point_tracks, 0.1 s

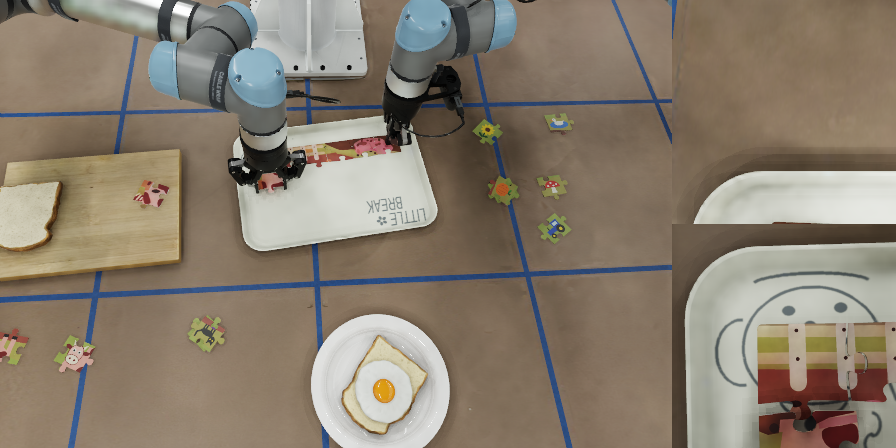R -128 -76 911, -6 41 91, 98 -14 12, 51. L 116 -177 978, -5 41 91, 19 90 -39, 0. Camera 828, 5 -41 -91
0: (265.9, 151.4, 0.802)
1: (252.6, 187.3, 0.907)
2: (288.9, 182.8, 0.916)
10: (401.5, 102.9, 0.868)
11: (392.3, 143.7, 0.974)
12: (390.0, 135.9, 0.982)

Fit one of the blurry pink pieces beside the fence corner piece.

0: (265.3, 151.3, 0.805)
1: (254.6, 186.8, 0.911)
2: (285.6, 182.9, 0.918)
10: (401.5, 102.9, 0.868)
11: (392.3, 143.8, 0.974)
12: (390.1, 135.9, 0.982)
